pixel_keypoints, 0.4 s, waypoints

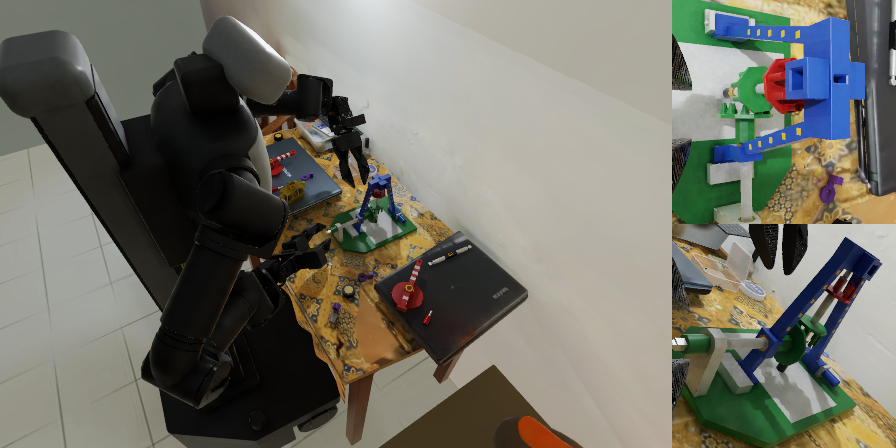R -31 29 1156, 53 -36 77, 33 92 20, 34. L 73 -131 1248, 29 93 20, -88 34 -32, 32. Camera 959, 0 -67 -74

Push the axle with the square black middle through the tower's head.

R517530494533498503541527494 L512382498513441497530432499
